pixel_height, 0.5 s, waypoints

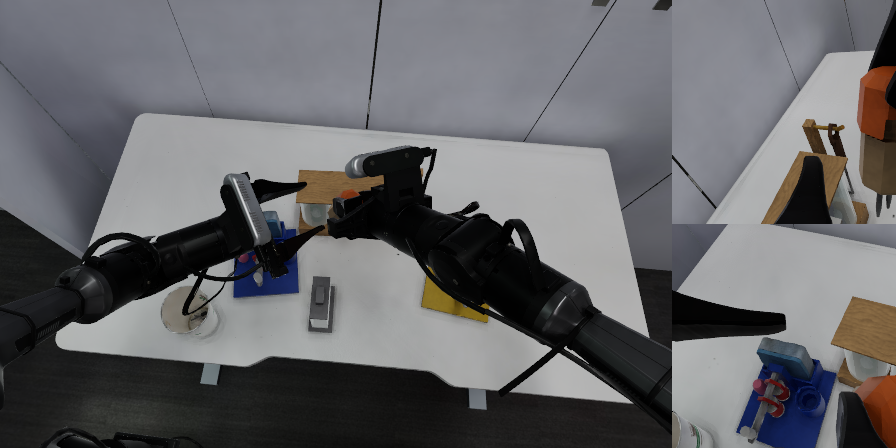R 24 510 274, -48 64 60, 87 28 40, 35. L -40 517 264, 85 24 47, 39 31 -87, 56. Camera 858, 0 91 42, 100 0 0

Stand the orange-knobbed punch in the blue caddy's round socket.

R353198351503499499465 L293221331497501505501
